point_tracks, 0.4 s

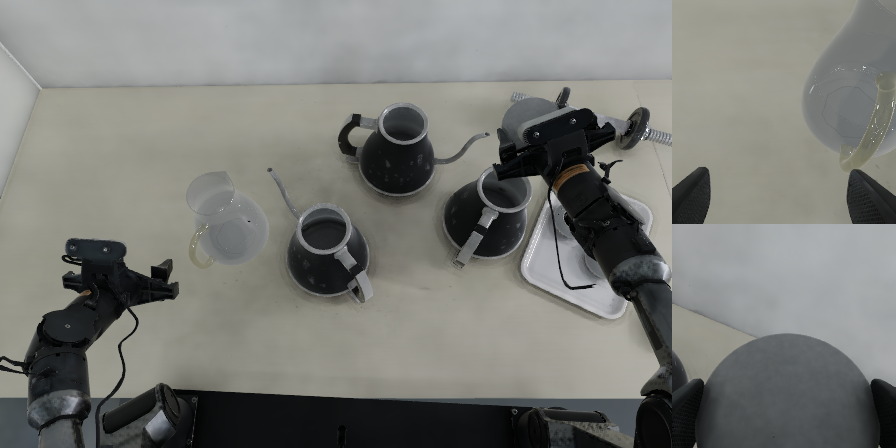R 304 -152 710, -9 -69 72, 92 -33 -20, 88. L -315 66 747, 5 -35 94, 99 10 -2, 75. Camera 869, -3 -40 -92
0: (568.3, 173.0, 0.623)
1: (498.1, 138.8, 0.721)
2: (568.8, 112.3, 0.699)
10: (103.7, 302.3, 0.635)
11: (171.3, 267.8, 0.746)
12: (113.7, 261.8, 0.748)

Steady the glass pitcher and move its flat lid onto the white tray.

0: (605.1, 185.0, 0.629)
1: (536.4, 146.9, 0.725)
2: (598.8, 126.9, 0.707)
10: (99.6, 302.6, 0.636)
11: (165.2, 262.8, 0.749)
12: (98.0, 263.2, 0.745)
